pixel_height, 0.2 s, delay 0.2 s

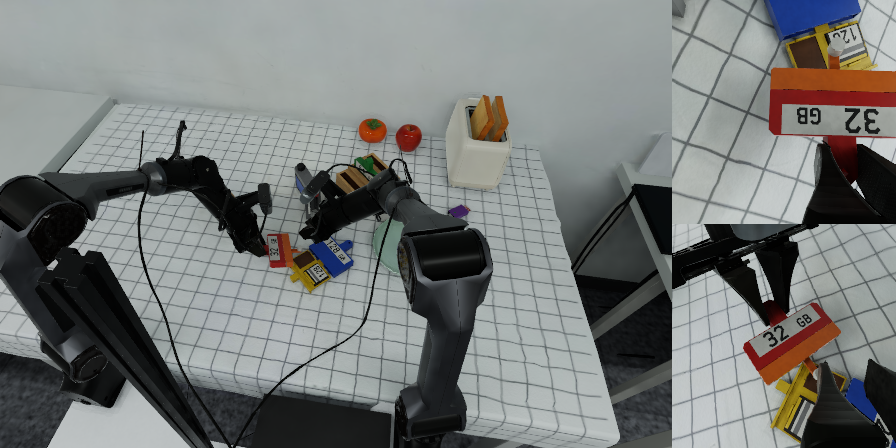R -55 652 505, -69 71 15, 40 20 89, 27. L -163 687 479, 41 90 -14, 20 -24 -95, 20. Camera 766, 0 78 62, 100 -1 0

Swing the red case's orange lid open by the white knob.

R305233106494493510501 L260248079500500500480
